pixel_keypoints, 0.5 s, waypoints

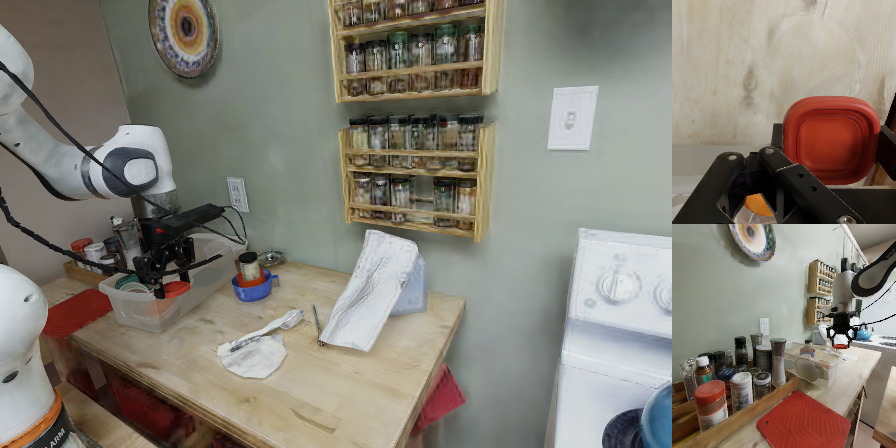R -357 142 826, 7 96 27, -37 27 -89, 67. Camera 524, -8 -93 -35

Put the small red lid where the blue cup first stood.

R335572502355634492340651538
